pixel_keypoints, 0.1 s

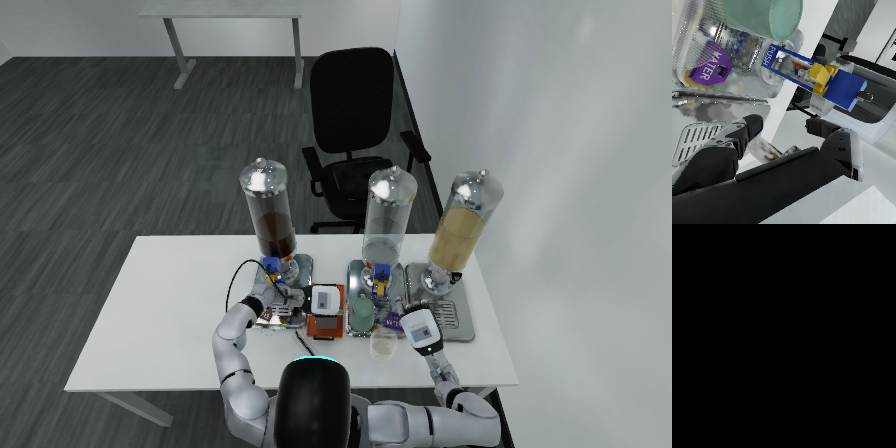R 196 247 976, -11 -24 96, -41 -87 -27, 43, tips 12 104 171, 8 168 178, -1 112 104, -22 117 102, -41 127 102. L -34 285 1081, -1 57 82, 100 0 1, 70, tips 13 94 167, 19 185 178, 17 112 102, 38 117 97, 57 126 94. Camera 1108, 0 -65 -76

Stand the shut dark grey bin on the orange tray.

R581660500571641501563611498t500501500 L489612507496633506483633506t500499500i500500500l500500500
